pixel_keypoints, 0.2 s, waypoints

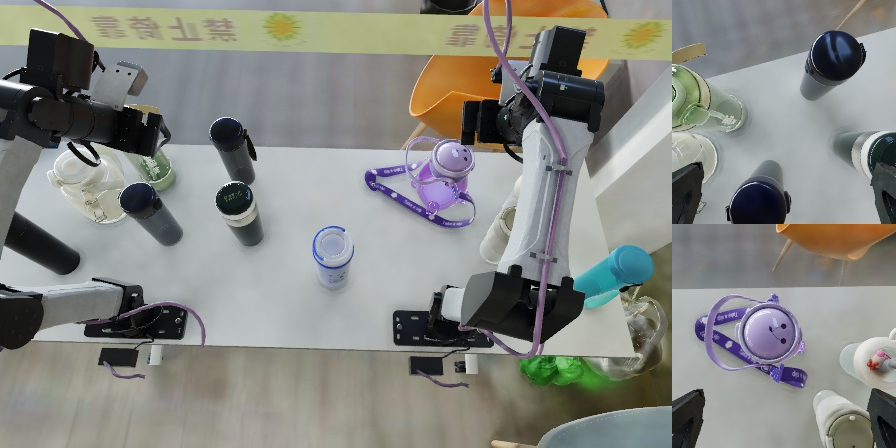R 271 -161 737, 2 -9 100, 100 4 -1, 90. L -335 -161 735, 17 -10 98, 95 27 -14, 89. Camera 926, 0 -42 -91

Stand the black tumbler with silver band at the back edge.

R686344500 L283384488360426484307385495
